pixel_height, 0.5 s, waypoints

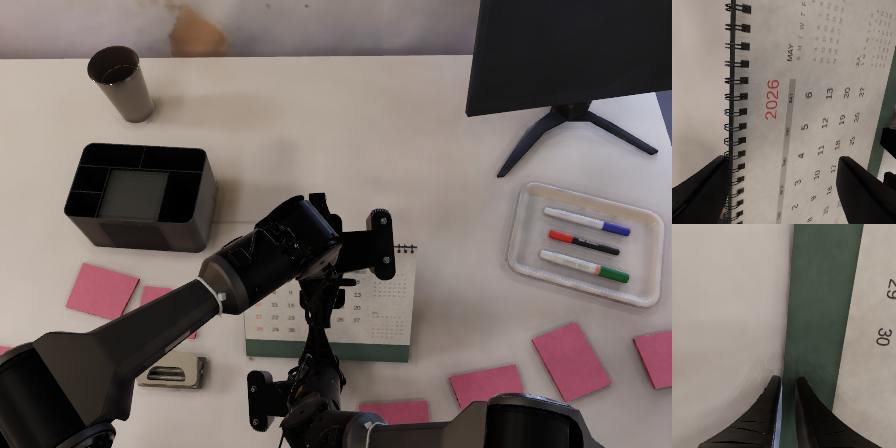R -43 831 187, -3 83 56, -2 -56 83, 7. L -28 696 281, 7 97 25, 3 25 -97, 67. Camera 849, -2 90 44, 100 2 0

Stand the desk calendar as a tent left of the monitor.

R326356015500504496499 L322285155498506500499
